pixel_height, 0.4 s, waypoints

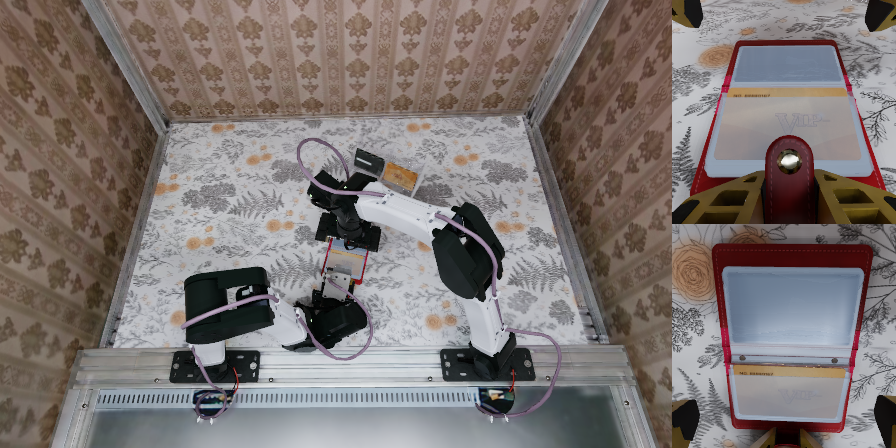R 0 881 444, -4 99 9, 98 6 -21, 94. L -20 937 367, 20 42 88, 97 2 -23, 21. Camera 954, -3 87 49, 100 3 0

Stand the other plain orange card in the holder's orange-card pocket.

R348244059501502495501 L342280019500501499479
